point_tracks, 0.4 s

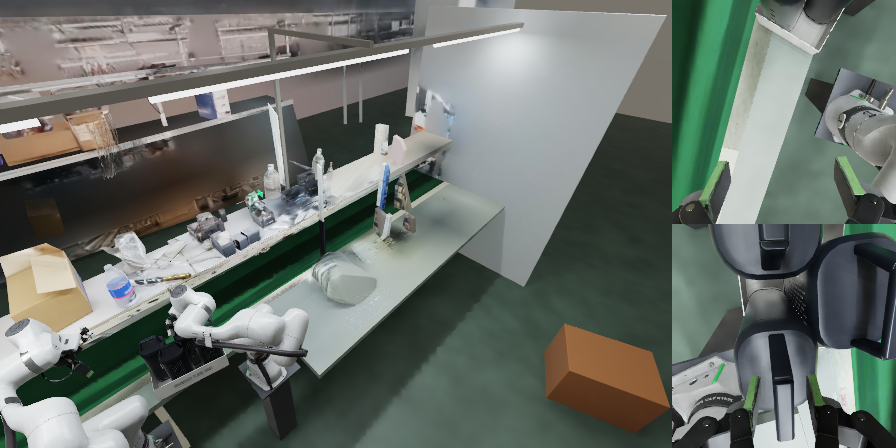R -650 518 1522, -3 72 69, -53 -60 60, 45. L -995 575 1250, 7 72 69, 90 26 -35, 91. Camera 1635, 0 -80 -60
0: (193.8, 319.1, 1.439)
1: (202.6, 337.4, 1.502)
2: (198.9, 326.5, 1.541)
10: (63.5, 356.7, 1.167)
11: (92.5, 375.6, 1.230)
12: (75.2, 363.8, 1.269)

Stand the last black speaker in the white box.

0: (197.4, 304.3, 1.415)
1: (207.5, 326.9, 1.467)
2: (201.1, 309.6, 1.530)
10: (63.6, 356.7, 1.167)
11: (92.6, 375.6, 1.230)
12: (75.2, 363.8, 1.270)
